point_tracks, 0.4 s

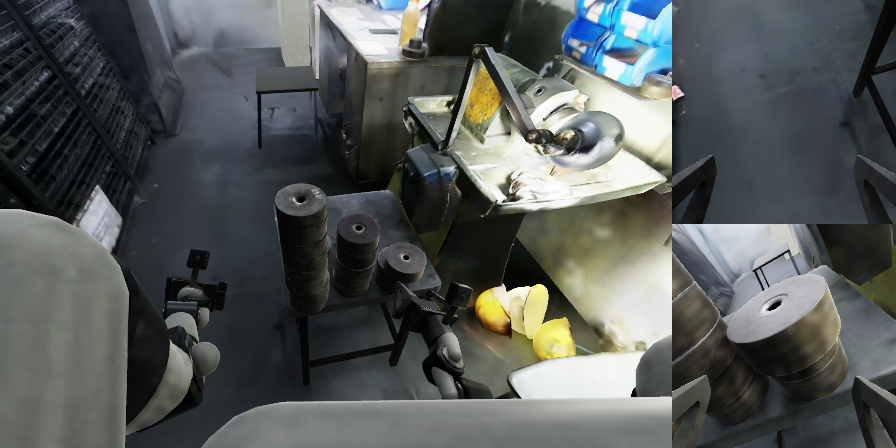R 178 152 748, -20 -58 79, 86 28 42, 88. L -345 163 857, -15 -5 99, 98 15 15, 89. Base. Camera 723, 4 -72 -69
0: (438.5, 336.5, 0.653)
1: (396.0, 286.7, 0.725)
2: (432.7, 296.0, 0.770)
10: (189.1, 299.8, 0.738)
11: (224.2, 289.8, 0.865)
12: (180.3, 284.5, 0.848)
base: (0.000, 0.000, 0.000)

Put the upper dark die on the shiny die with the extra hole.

0: (439.2, 335.7, 0.653)
1: (392.2, 294.4, 0.739)
2: (437.9, 287.3, 0.757)
10: (189.1, 299.8, 0.738)
11: (224.2, 289.8, 0.865)
12: (180.2, 284.4, 0.848)
